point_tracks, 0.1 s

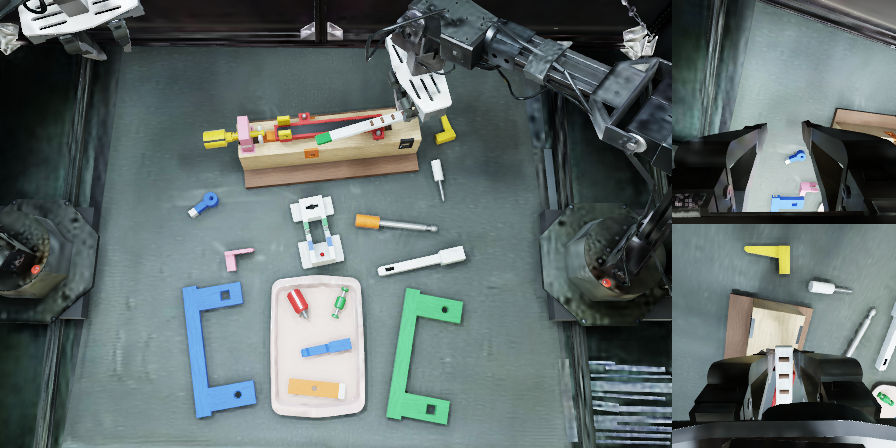R 112 -181 941, 1 41 91, 31 87 -39, 15. L -323 -252 851, 4 16 99, 96 -27 0, 29. Camera 993, 1 -25 -97
0: (414.5, 61.6, 0.832)
1: (402.3, 102.6, 0.948)
2: (410.1, 119.8, 0.934)
10: (72.8, 6.1, 0.733)
11: (129.2, 45.3, 0.851)
12: (96.8, 54.5, 0.851)

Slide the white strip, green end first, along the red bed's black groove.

0: (405.7, 60.5, 0.830)
1: (396.3, 105.5, 0.943)
2: (399.5, 115.7, 0.935)
10: (73.0, 6.0, 0.733)
11: (129.6, 45.3, 0.851)
12: (96.4, 54.6, 0.851)
